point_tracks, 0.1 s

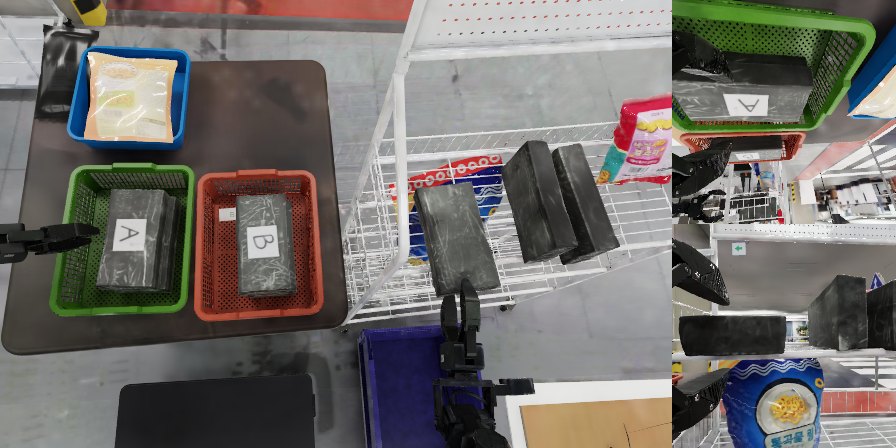R 236 113 847, 4 -94 34, -9 33 94, 80. L -489 25 878, 73 -6 69, 65 -26 -71, 72. Camera 867, 9 -32 -94
0: (460.8, 345.5, 0.806)
1: (466.6, 276.2, 0.800)
2: (448.4, 286.9, 0.894)
10: (22.1, 241.4, 0.796)
11: (100.6, 230.7, 0.845)
12: (88.9, 241.9, 0.911)

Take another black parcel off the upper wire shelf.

0: (460.6, 344.2, 0.807)
1: (462.3, 277.4, 0.820)
2: (451.6, 283.8, 0.875)
10: (17.9, 242.1, 0.790)
11: (97.3, 231.2, 0.840)
12: (85.5, 242.6, 0.906)
